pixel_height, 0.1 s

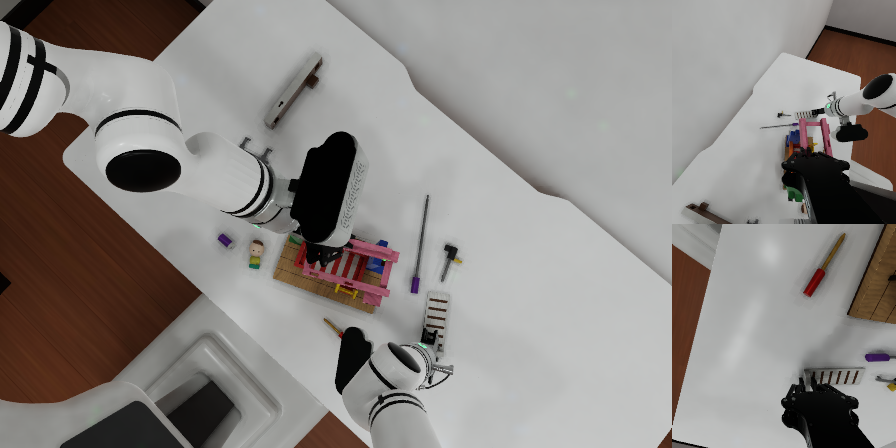R 177 825 -130, 38 92 -6, 15 0 99, 17. L 14 591 54, 46 88 -15, -26 -2 -96, 7. Camera 843, 0 99 13, 100 0 0

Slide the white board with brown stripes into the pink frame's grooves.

R433353016500500500493 L346240252500500500493
